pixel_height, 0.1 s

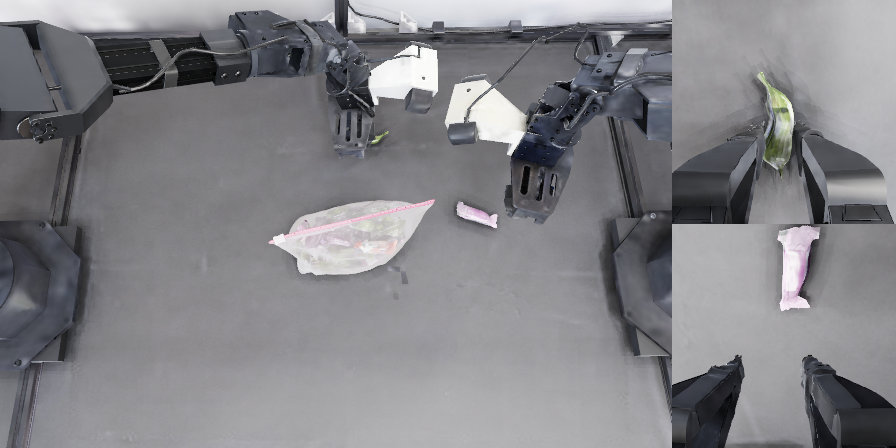R 221 591 219, -4 99 -16, 30 17 94, 30. L 33 660 351, 26 97 -1, -5 0 -100, 13. Camera 680, -2 95 30, 100 2 0

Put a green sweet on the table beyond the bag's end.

R516200090500500500501 L356134050500479499487
